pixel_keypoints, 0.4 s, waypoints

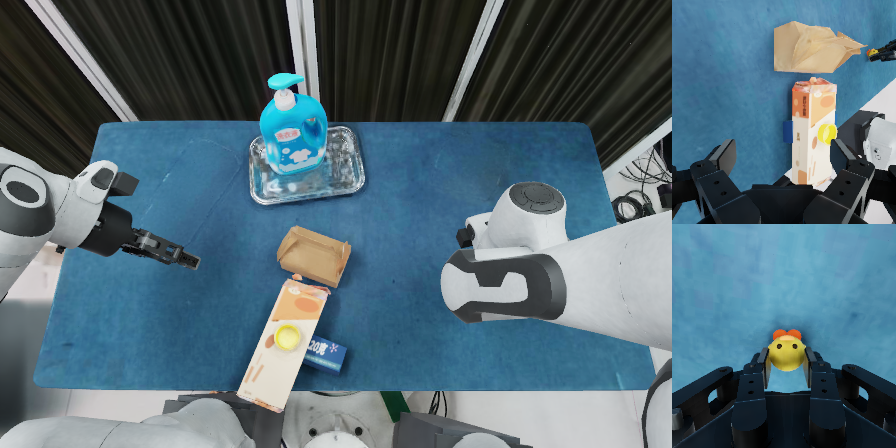R 285 151 833, 5 57 82, 97 -21 8, 29. L -259 61 703, 61 42 68, 73 3 -68, 82. Camera 863, -1 -36 -93

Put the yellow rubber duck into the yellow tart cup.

R659566502639612503648608500 L276511500362558497331550502
